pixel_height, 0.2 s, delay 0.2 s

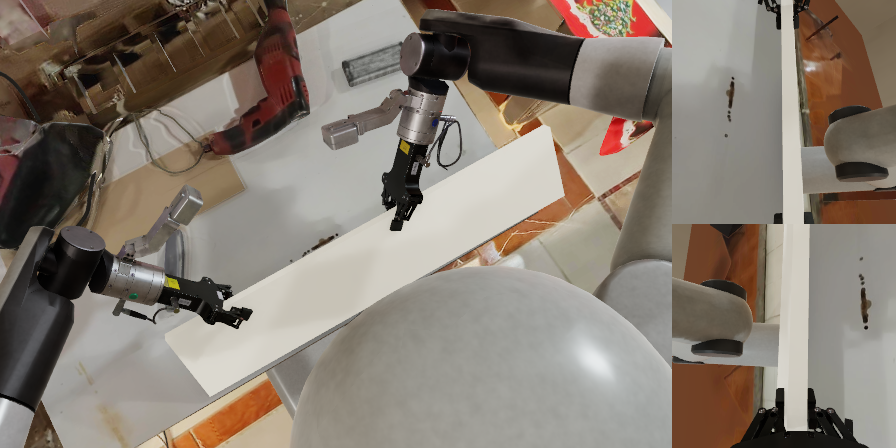R 91 880 163, -19 58 -79, -37 70 60, 19. L -150 885 22, 79 58 -21, 36 -71 -61, 20. Camera 965, 0 98 17, 100 0 0

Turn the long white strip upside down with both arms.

R388214068502500500493 L239302064501500501494
